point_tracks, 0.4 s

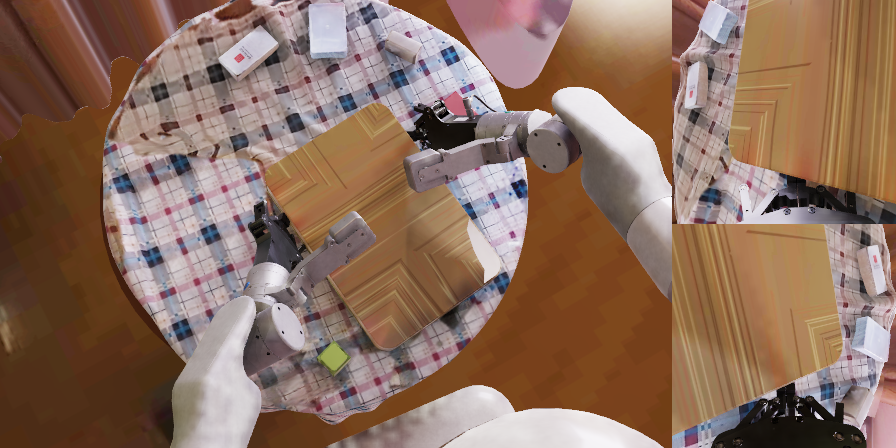R 109 -125 1306, -64 -8 76, -33 -87 -36, 0. L -74 -2 1276, 5 -54 84, 59 70 41, 0. Camera 1264, 0 -27 -96
0: (479.9, 134.2, 1.214)
1: (416.5, 140.3, 1.309)
2: (412.2, 127.2, 1.302)
10: (271.5, 273.4, 1.175)
11: (285.8, 227.4, 1.280)
12: (276.8, 217.0, 1.272)

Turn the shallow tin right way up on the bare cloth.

0: (499.1, 131.4, 1.132)
1: (428.5, 138.7, 1.225)
2: (424.0, 124.8, 1.218)
10: (286.3, 275.2, 1.090)
11: (302.4, 225.1, 1.194)
12: (293.0, 214.0, 1.186)
